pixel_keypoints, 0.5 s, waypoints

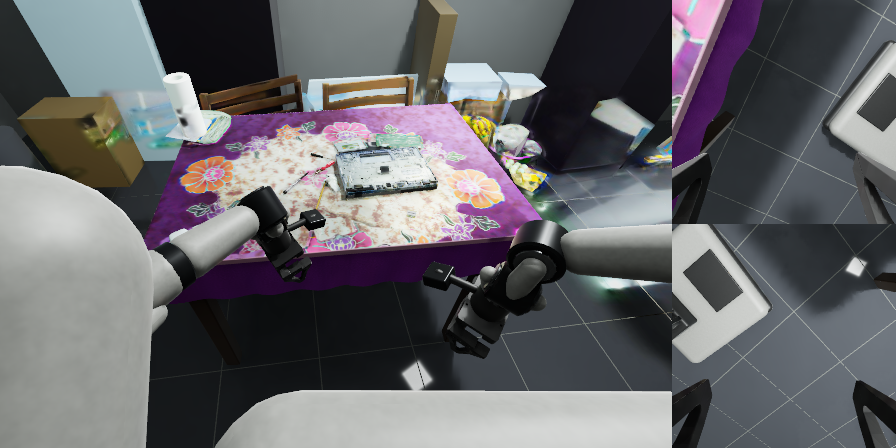R 237 189 603, -8 64 76, 59 -58 56, 89. L -104 92 753, 18 59 79, 57 59 -57, 90. Base. Camera 695, 0 -69 -72

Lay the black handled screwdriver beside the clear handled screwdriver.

R659608500 L438515500466583503445538497 B525498500
